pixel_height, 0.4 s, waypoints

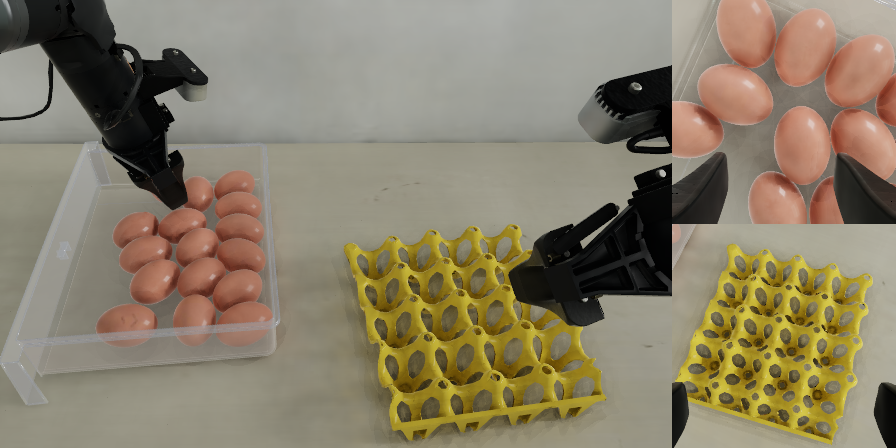R 176 262 265, -25 79 56, 91 0 41, 99. L -192 366 495, 18 97 18, 54 6 -84, 56. Camera 457, 0 66 75, 100 -1 0

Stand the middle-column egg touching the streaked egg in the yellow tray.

L179221030492496500499
